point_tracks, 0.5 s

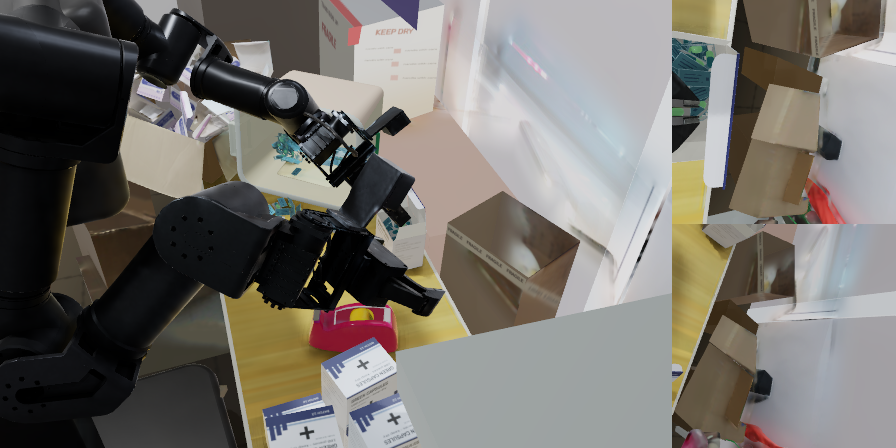R 97 63 817, 66 13 74, 59 52 -62, 107. L 117 -13 1199, 64 64 43, 28 32 -90, 7. Camera 877, 0 -76 -65
0: (352.5, 265.6, 0.728)
1: (381.4, 246.6, 0.857)
2: (447.9, 303.8, 0.778)
10: (359.3, 172.9, 1.148)
11: (402.0, 219.0, 1.187)
12: (396.7, 214.5, 1.211)

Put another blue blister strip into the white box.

10: (362.3, 180.9, 1.152)
11: (404.5, 226.3, 1.193)
12: (399.9, 222.4, 1.214)
